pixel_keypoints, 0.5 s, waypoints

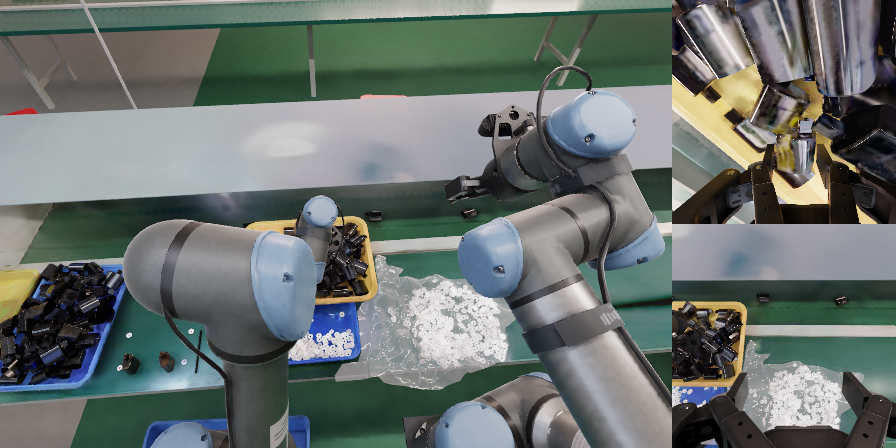R 268 -52 685, -5 18 98, 100 -7 6, 87. L -106 41 1081, -23 23 95, -52 79 -32, 43. Camera 908, -1 -64 -77

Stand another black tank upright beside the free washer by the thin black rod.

R669431500609463500665458500 L472507502464524507468516496
